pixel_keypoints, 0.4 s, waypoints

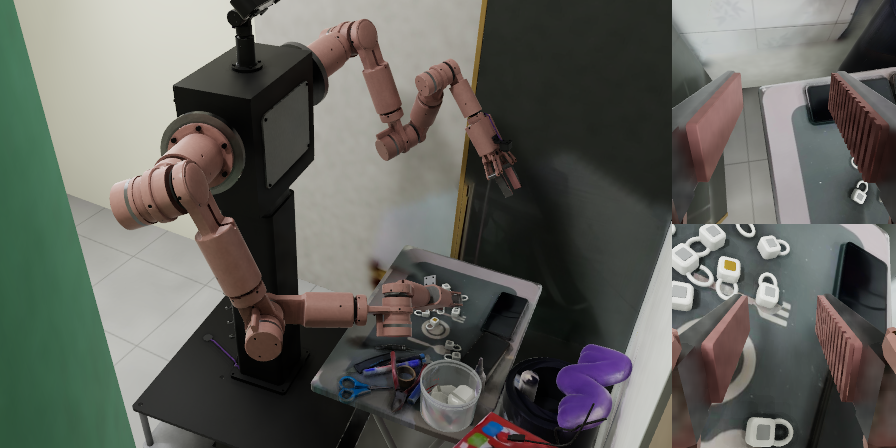R 267 192 1556, 45 19 87, 89 -21 -42, 35. L 439 -90 1628, 48 87 9, -61 41 -68, 45. Base. Camera 1124, 0 -82 -57

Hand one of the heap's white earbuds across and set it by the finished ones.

R595612500599622501623617499 L628453509638526523643506531
